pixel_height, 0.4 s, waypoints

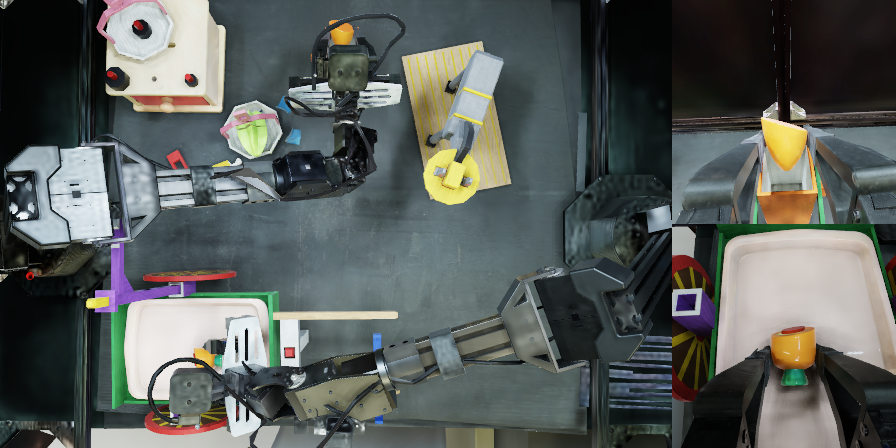R -194 740 -180, -71 70 -1, 0 1 100, 30. L 2 706 290, -2 26 96, 100 0 2, 28. Camera 852, -1 100 3, 100 1 0

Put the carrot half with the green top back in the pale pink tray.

R210360111500500500514 L342036146500500500488
